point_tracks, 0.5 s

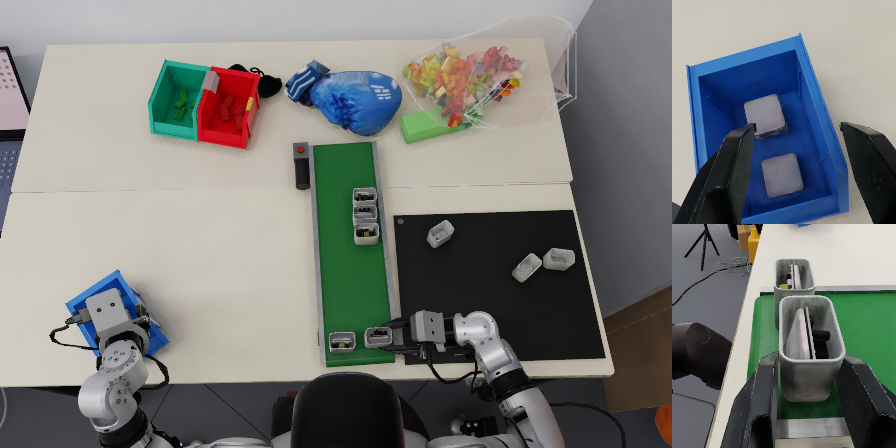R 85 200 940, -95 14 28, -3 -93 36, 29. L -363 153 906, -37 -34 86, 91 -34 25, 50. Camera 1008, -1 -39 -92
0: (453.2, 332.0, 0.906)
1: (385.3, 352.0, 0.931)
2: (383.5, 323.7, 0.949)
10: (124.2, 353.0, 0.803)
11: (143.0, 306.2, 0.915)
12: (101.6, 321.8, 0.897)

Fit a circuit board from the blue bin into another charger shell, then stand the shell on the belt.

0: (452.7, 334.5, 0.911)
1: (384.9, 350.6, 0.937)
2: (383.6, 330.6, 0.951)
10: (108.8, 341.7, 0.823)
11: (130.3, 308.7, 0.943)
12: (95.1, 332.8, 0.928)
